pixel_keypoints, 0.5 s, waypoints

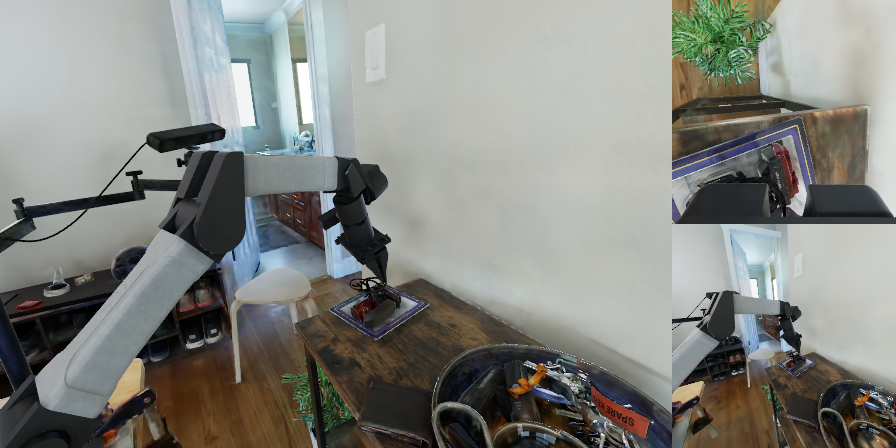R 97 114 685, 29 77 57, 83 -50 24, 3. Camera 410, -8 -95 -31

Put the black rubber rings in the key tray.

R536522505549589501554582498
